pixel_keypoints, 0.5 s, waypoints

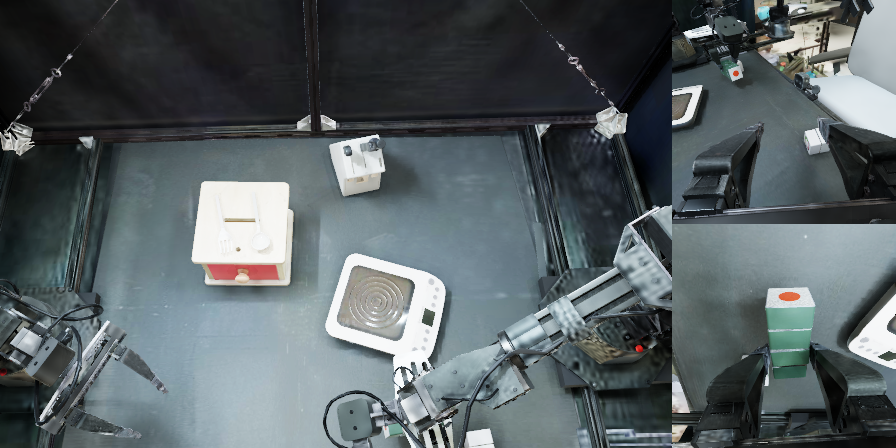R 125 284 860, 4 42 91, -20 -89 42, 37. L -253 251 783, 86 51 2, -46 79 -40, 54. Camera 972, 0 -45 -89

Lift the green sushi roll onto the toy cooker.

R621730506581764506577744486 L236710500297818500330737502
